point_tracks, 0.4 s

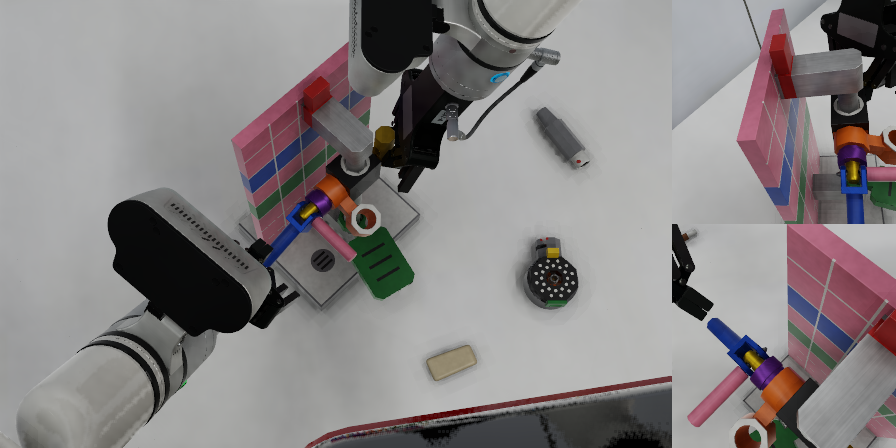R 53 -69 714, -30 35 89, 2 -93 37, 17. L -65 25 664, 30 -32 90, 79 62 -4, 0. Camera 831, 0 -36 -93
0: (453.8, 77.9, 0.608)
1: (395.4, 165.0, 0.707)
2: (395.1, 128.2, 0.721)
10: (190.5, 316.0, 0.557)
11: (267.3, 261.5, 0.664)
12: (248.4, 246.5, 0.665)

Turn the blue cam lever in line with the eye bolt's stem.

0: (453.9, 78.2, 0.608)
1: (395.5, 156.7, 0.711)
2: (395.3, 136.6, 0.718)
10: (193.7, 316.1, 0.561)
11: (269.6, 262.0, 0.668)
12: (250.8, 247.1, 0.669)
